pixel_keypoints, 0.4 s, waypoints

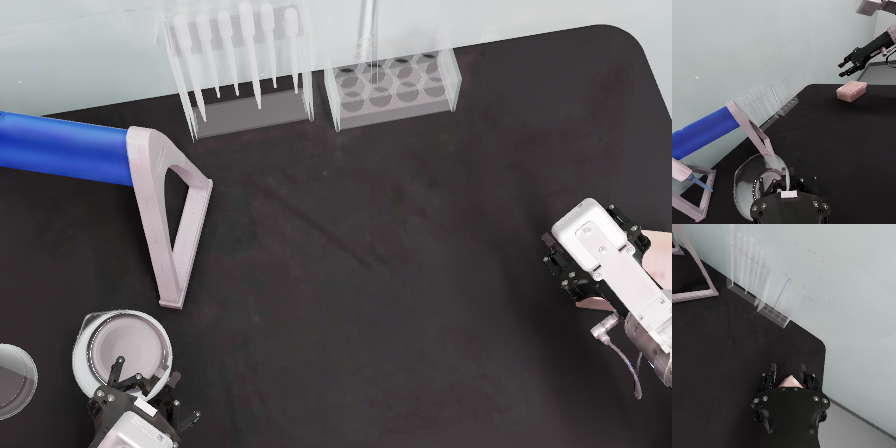R 235 7 886, -27 -53 80, 75 -64 -16, 44. L -161 147 846, 34 -58 74, 80 59 9, 7. Camera 1002, 0 -41 -91

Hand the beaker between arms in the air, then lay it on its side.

R774640451668576451702495448 L336862530417725508404703504
